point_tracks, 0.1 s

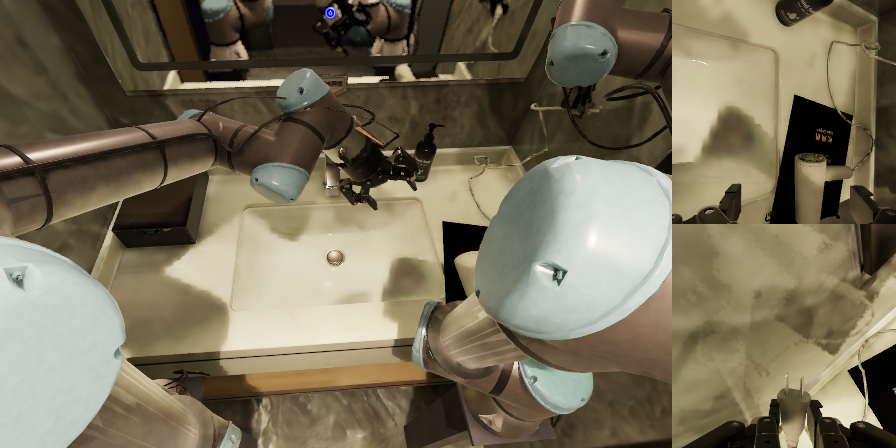R 487 -233 687, 47 39 79, -52 85 -10, 26. L 123 -56 720, 58 46 67, 81 -40 -43, 87. Camera 777, 1 -60 -80
0: (586.9, 60.7, 0.592)
1: (586.1, 97.3, 0.689)
2: (575.7, 116.0, 0.685)
10: (364.6, 164.0, 0.639)
11: (418.5, 185.5, 0.697)
12: (373.0, 208.0, 0.743)

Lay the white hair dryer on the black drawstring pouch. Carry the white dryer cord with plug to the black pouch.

0: (586.9, 60.7, 0.592)
1: (583.2, 102.6, 0.688)
2: (578.7, 110.7, 0.686)
10: (361.1, 164.0, 0.638)
11: (416.0, 184.6, 0.695)
12: (370.7, 207.4, 0.743)
